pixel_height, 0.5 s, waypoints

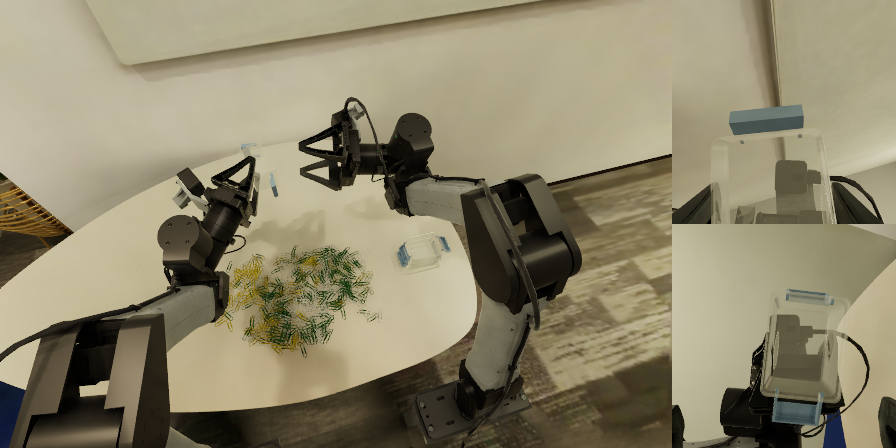R -52 445 424, -100 -7 -7, -9 96 28, 97. L -155 460 408, 37 -17 91, 9 -97 -22, 54. Camera 701, 0 84 54, 100 0 0

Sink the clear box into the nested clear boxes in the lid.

R305160251498502500501 L250169252505501500494
